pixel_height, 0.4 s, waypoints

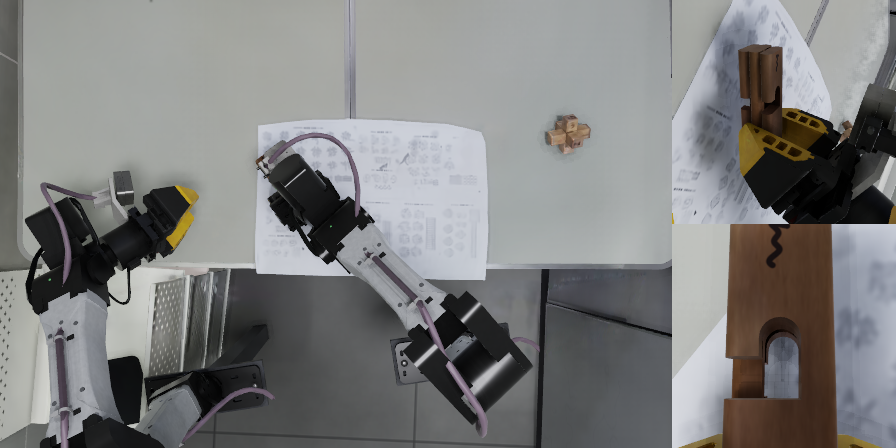R -83 946 99, -41 86 31, 77 14 62, 28. L -231 850 60, 69 49 53, 33 -87 38, 72. Camera 990, 0 100 4, 100 0 0

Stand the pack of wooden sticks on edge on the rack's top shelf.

R252201101480488535490 L187209139500500500501
